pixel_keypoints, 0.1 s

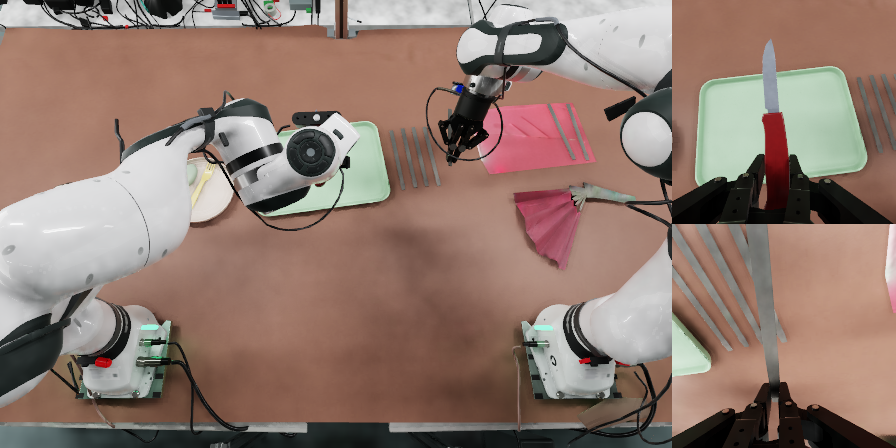R 302 -176 1043, -20 79 58, 98 19 8, 11. L -36 -138 923, 0 -11 99, 100 -1 0, 27. Camera 1028, -1 -36 -93

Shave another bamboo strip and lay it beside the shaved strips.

R627355535612415543620414542 L482407500488411500480411500
